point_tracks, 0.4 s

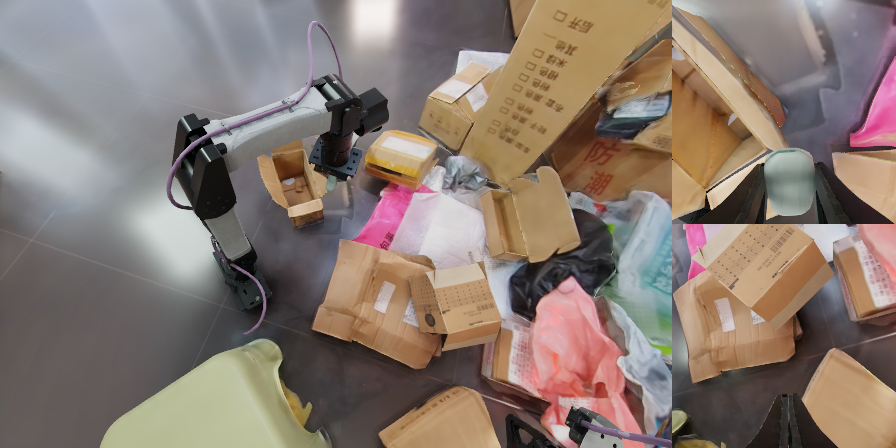R 253 285 438, 4 -21 98, 79 61 10, 0. L -5 -115 737, -5 34 94, 94 33 -7, 24. Camera 810, 0 -43 -90
0: (576.4, 523.0, 0.321)
1: (509.9, 421.4, 0.437)
2: (520.2, 429.0, 0.439)
10: (336.5, 147.0, 0.624)
11: (342.5, 178.7, 0.735)
12: (325.2, 172.8, 0.738)

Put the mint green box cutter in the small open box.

0: (576.5, 523.1, 0.321)
1: (510.1, 421.3, 0.437)
2: (520.4, 429.0, 0.439)
10: (307.9, 136.2, 0.607)
11: (318.7, 165.5, 0.722)
12: (303.1, 165.8, 0.721)
